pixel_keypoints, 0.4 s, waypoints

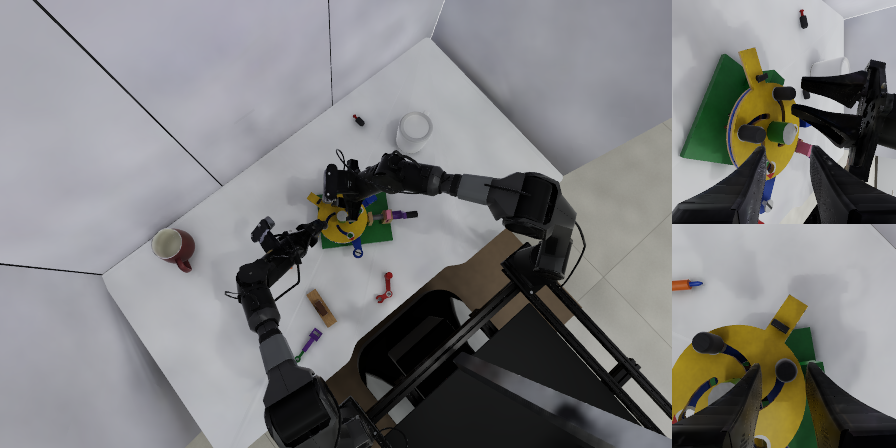R 2 -67 920, -49 16 86, 2 -98 19, 31. L -51 11 866, 52 -49 70, 50 -48 -72, 32. Camera 1022, 0 -20 -98

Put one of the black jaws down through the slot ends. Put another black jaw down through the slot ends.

R541376511508394512519365509 L446550500483500503474514497
